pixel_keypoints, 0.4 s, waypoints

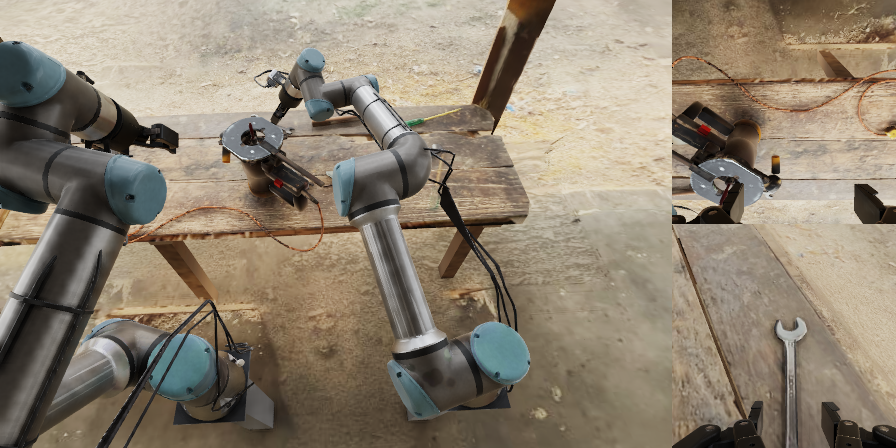R -204 -377 1311, -44 28 85, 42 -78 47, 52. L -366 -148 734, 0 8 100, -100 4 0, 88. Camera 947, 0 -54 -84

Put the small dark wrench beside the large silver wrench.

R483362457460396454471373460
